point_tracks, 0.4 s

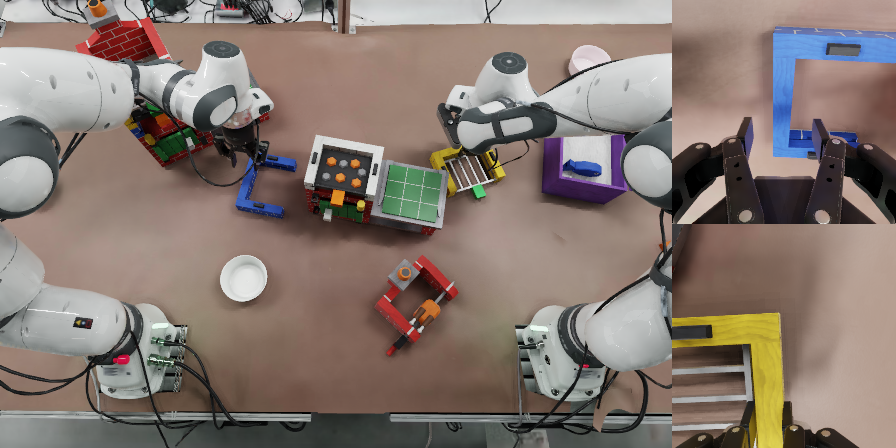R 361 -219 1159, 0 32 95, -31 -90 31, 23. L -243 -158 1079, -6 52 85, 99 16 -3, 55. Camera 1063, 0 -32 -95
0: (474.5, 125.1, 1.045)
1: (464.0, 154.5, 1.152)
2: (457.9, 142.0, 1.166)
10: (239.1, 133.3, 0.977)
11: (259.3, 167.5, 1.077)
12: (232.0, 163.1, 1.080)

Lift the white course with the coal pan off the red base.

0: (474.5, 125.1, 1.046)
1: (462.4, 151.2, 1.156)
2: (459.5, 145.3, 1.162)
10: (257.7, 117.0, 0.876)
11: (282.8, 145.8, 0.988)
12: (253.6, 155.6, 0.978)
